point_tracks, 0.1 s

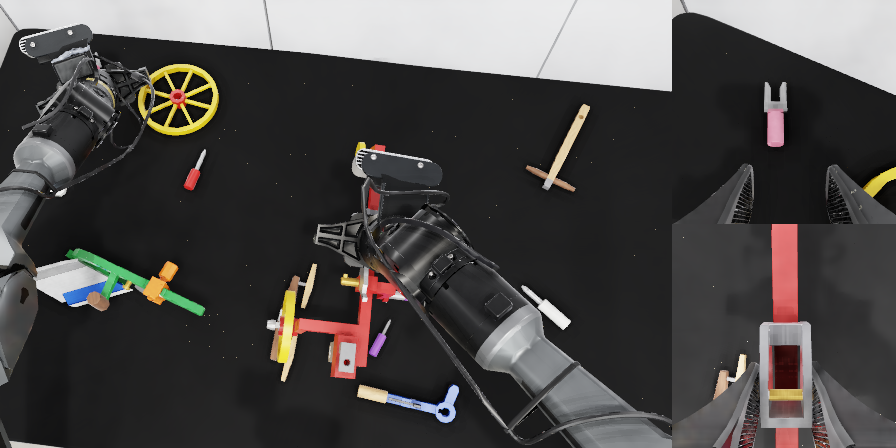R 42 16 706, -13 -4 99, 98 15 13, 23. L -331 -198 877, -24 -37 90, 93 -35 11, 38. Camera 800, 0 -36 -93
0: (396.9, 246.7, 0.588)
1: (354.6, 235.3, 0.704)
2: (391.5, 240.8, 0.709)
10: (90.2, 99.2, 0.769)
11: (119.8, 76.2, 0.880)
12: (79.6, 89.6, 0.874)

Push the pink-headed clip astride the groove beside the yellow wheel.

0: (396.8, 246.7, 0.588)
1: (364.5, 236.8, 0.705)
2: (381.7, 239.3, 0.708)
10: (86.6, 92.4, 0.774)
11: (113.7, 72.0, 0.886)
12: (74.1, 85.3, 0.878)
